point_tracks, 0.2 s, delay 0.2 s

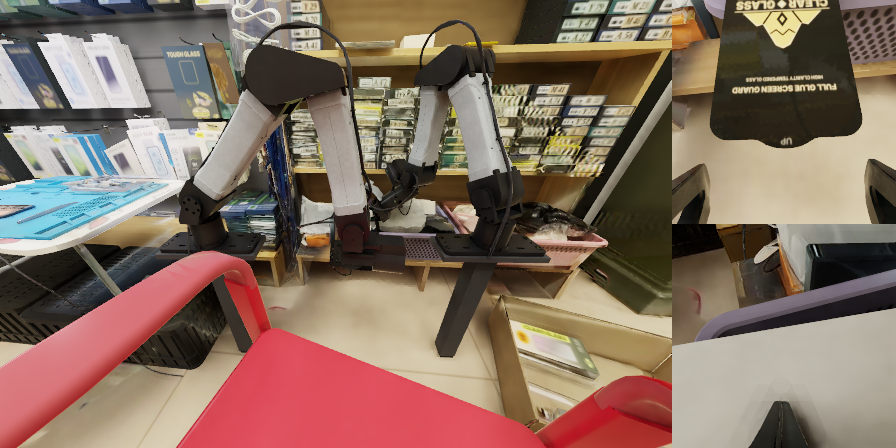R 99 -18 760, -71 49 50, 30 -43 85, 0. L 54 88 610, 11 15 98, 99 8 -13, 78. Camera 669, -1 -87 -50
0: (393.4, 199.9, 0.700)
1: (364.0, 220.0, 0.752)
2: (365.0, 217.7, 0.769)
10: (353.9, 254.9, 0.492)
11: (373.1, 257.1, 0.603)
12: (338.0, 253.7, 0.616)

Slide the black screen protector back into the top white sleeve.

0: (395.6, 205.2, 0.695)
1: (367.9, 227.6, 0.747)
2: (369.0, 225.3, 0.765)
10: (354.3, 251.7, 0.502)
11: (369.4, 254.2, 0.614)
12: (343.5, 251.6, 0.625)
